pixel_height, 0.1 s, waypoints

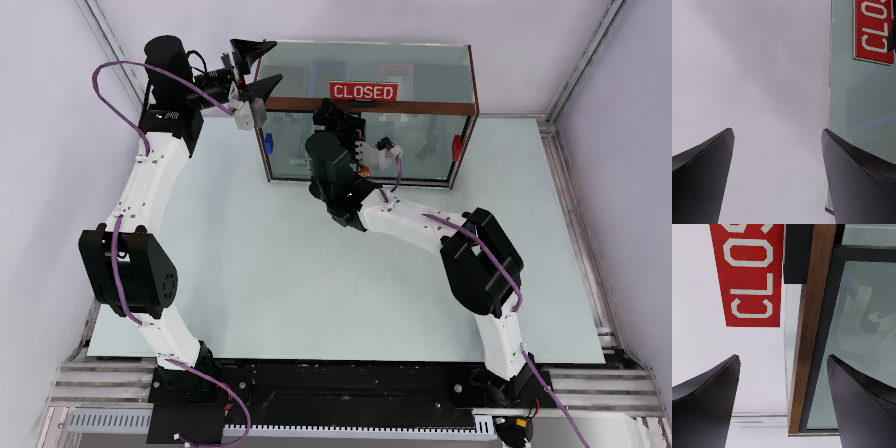R -24 658 648, 23 2 97, 5 100 -4, 60. L -124 538 660, 93 1 37, 8 97 -21, 61. Camera 955, -2 86 51, 100 2 0

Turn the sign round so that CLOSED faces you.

R342120323505501507501 L274063417500501500501
